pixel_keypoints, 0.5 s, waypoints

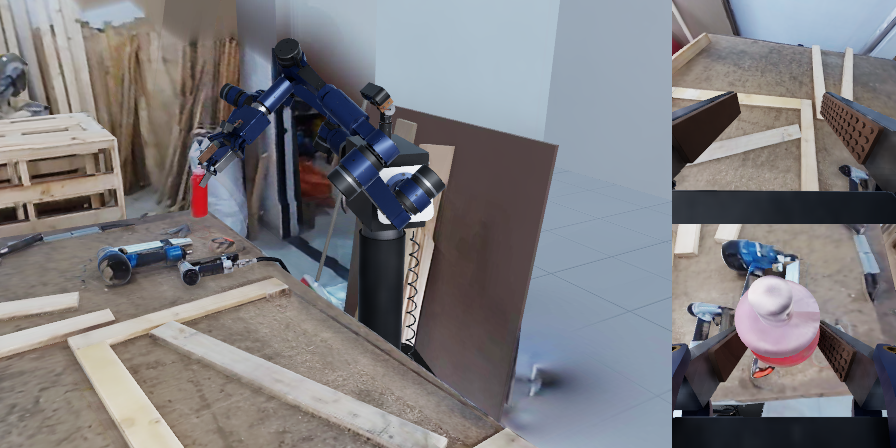R -483 -146 2140, -50 86 2, -48 -30 82, 62. L -307 -141 1458, -64 74 -23, -64 -33 70, 74. Base. Camera 841, 0 -94 -34

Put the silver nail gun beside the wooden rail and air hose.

R381394500367442505362435495 L383399604348442610362456610 B500500500
